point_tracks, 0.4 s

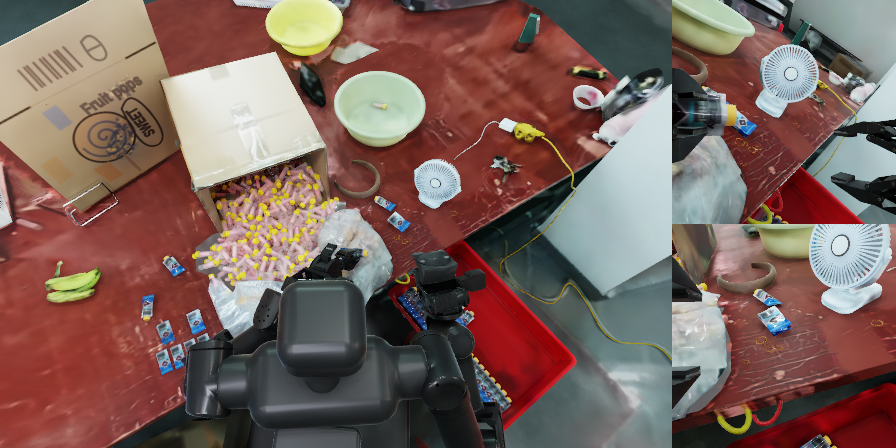R 238 116 1195, -16 -32 93, 13 93 34, 48. L 50 92 1202, 69 -37 62, 16 92 36, 20. Camera 1282, -1 -47 -88
0: (433.8, 282.6, 1.082)
1: (417.2, 253.3, 1.183)
2: (418.6, 274.3, 1.206)
10: (324.0, 273.4, 1.128)
11: (354.2, 261.4, 1.210)
12: (352.2, 249.2, 1.195)

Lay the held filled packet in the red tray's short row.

0: (432.0, 279.3, 1.066)
1: (413.4, 248.0, 1.160)
2: (412.3, 269.0, 1.187)
10: (366.2, 266.4, 1.130)
11: (388.0, 254.2, 1.223)
12: (388.2, 245.7, 1.212)
